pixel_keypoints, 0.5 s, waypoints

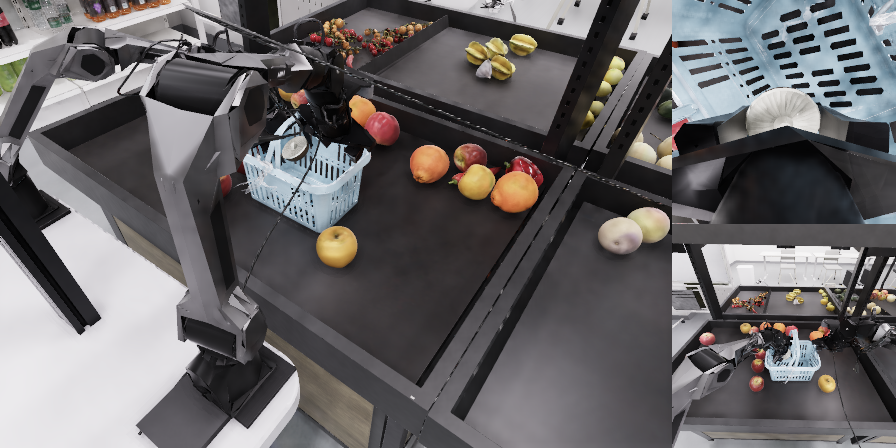R 12 -143 809, 19 36 91, -80 -49 36, 62. L -94 -173 993, 40 57 72, -86 51 8, 67. Camera 700, 0 -71 -70

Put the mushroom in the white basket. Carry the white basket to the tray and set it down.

R493329500525402499488373501 L441360514460411525476406513
